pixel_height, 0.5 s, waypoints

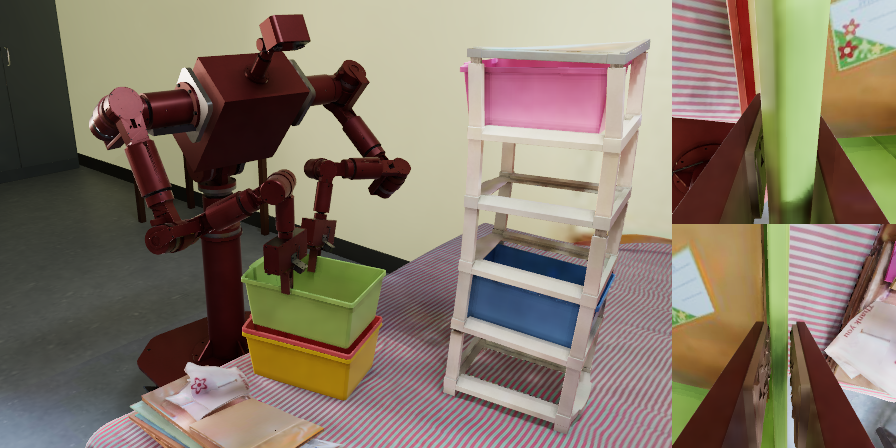R -125 695 1427, 0 100 1, -44 1 -90, 8. L -66 728 1631, -14 95 -28, -41 -32 -85, 9. Camera 1000, 0 34 94, 100 0 0

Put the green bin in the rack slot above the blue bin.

R286273350499500499518 L314256307498500501491
